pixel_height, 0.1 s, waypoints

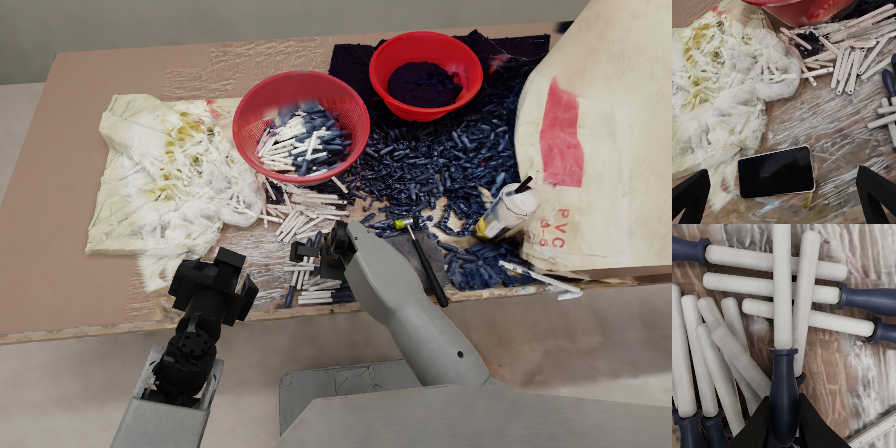R -19 801 239, -21 98 1, 8 1 100, 17. L -214 603 172, -8 63 77, 88 41 -24, 89. Base. Head -6 66. Camera 841, 0 91 41, 100 0 0

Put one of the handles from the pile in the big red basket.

R329267042500501500487 L222272238500500500499 B500500500 E500501
